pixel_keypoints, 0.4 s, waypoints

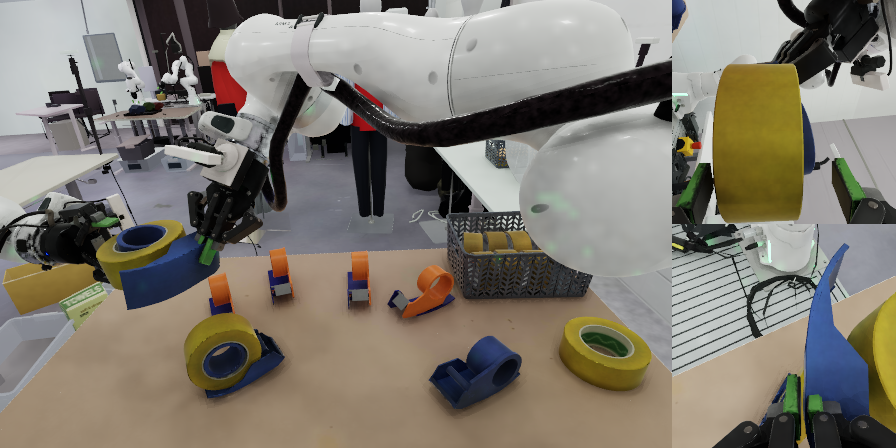R -202 46 563, -39 91 -13, -89 -34 31, 5. L -345 39 609, 93 3 -37, -15 -88 -46, 80. Camera 569, -7 -89 -45

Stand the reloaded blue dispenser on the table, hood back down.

R401439500374548501363541499 L246512467295497486307566481
